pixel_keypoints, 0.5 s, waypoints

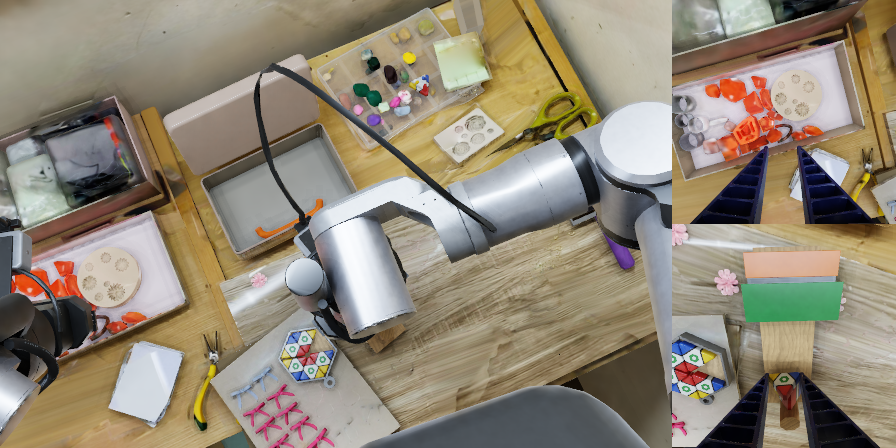R 37 114 919, 0 23 97, 78 -60 14, 32. L -329 107 842, -6 -12 99, 99 -15 4, 30. Camera 957, 0 -22 -97

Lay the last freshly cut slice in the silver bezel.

R545603463529596477564591465 L193674501250627500212636501
